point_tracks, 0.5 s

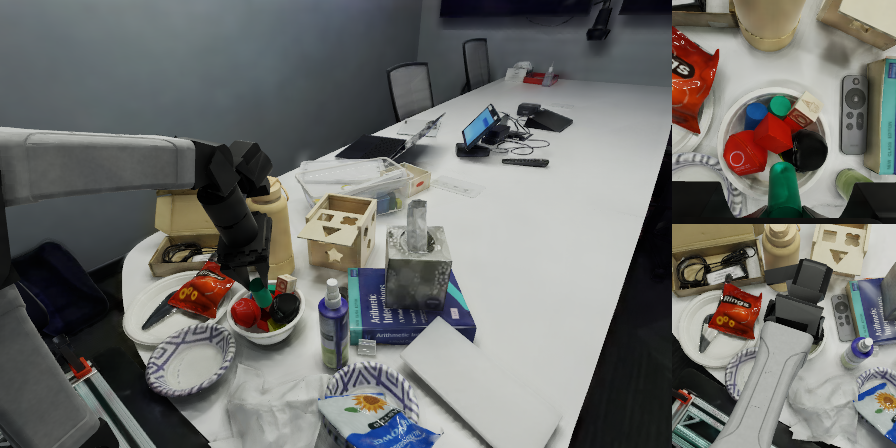R -140 105 605, 12 62 78, 99 -13 -5, 26. Camera 558, -3 -85 -52
0: (231.5, 245.1, 0.511)
1: (243.0, 285.7, 0.606)
2: (268.8, 282.6, 0.604)

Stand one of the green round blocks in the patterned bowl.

0: (171.2, 236.0, 0.506)
1: (187.7, 288.3, 0.585)
2: (205.9, 291.7, 0.577)
